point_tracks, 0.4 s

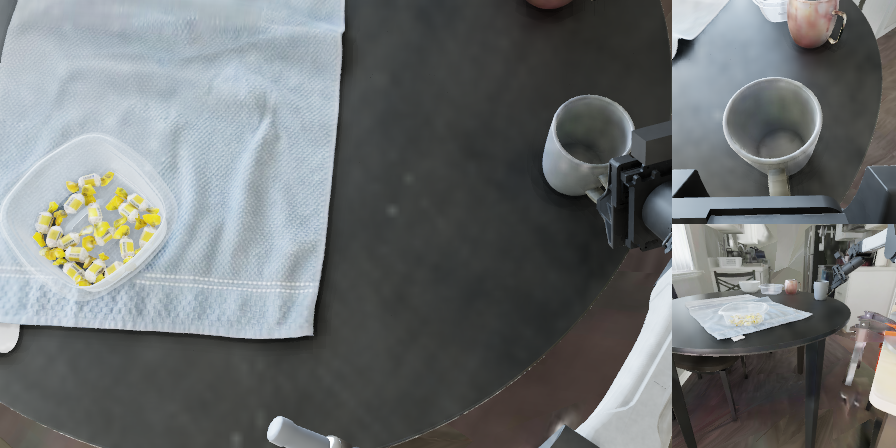R 312 -23 1002, -24 -47 85, 96 -25 13, 42. Camera 1003, 0 -36 -93
0: (683.9, 258.7, 0.900)
1: (595.8, 210.4, 0.998)
2: (648.1, 196.3, 1.006)

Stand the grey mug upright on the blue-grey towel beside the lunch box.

0: (676.1, 253.9, 0.910)
1: (588.6, 205.4, 1.006)
2: (640.1, 189.6, 1.014)
